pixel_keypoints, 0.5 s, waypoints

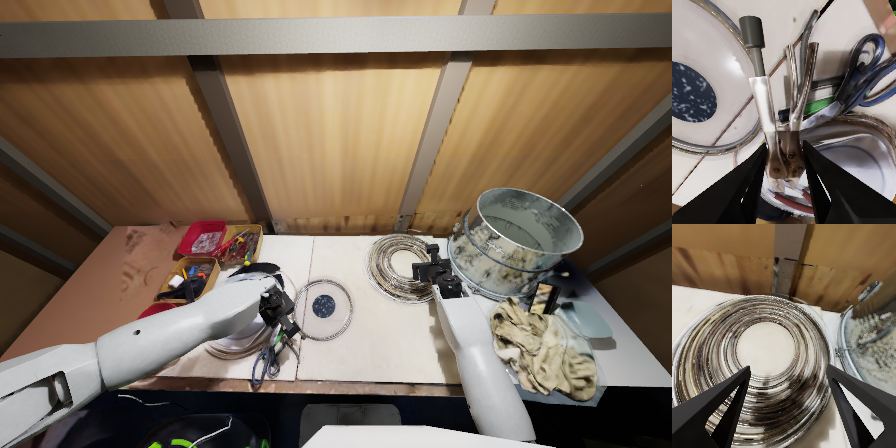R 357 158 840, 8 -17 98, 98 -14 -11, 89. L -192 333 754, 1 68 74, -75 49 -44, 42. Base. Camera 861, -1 -66 -75

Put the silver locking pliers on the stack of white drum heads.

R601578500576562499601557501 L404603536414628542417620522 B500500500
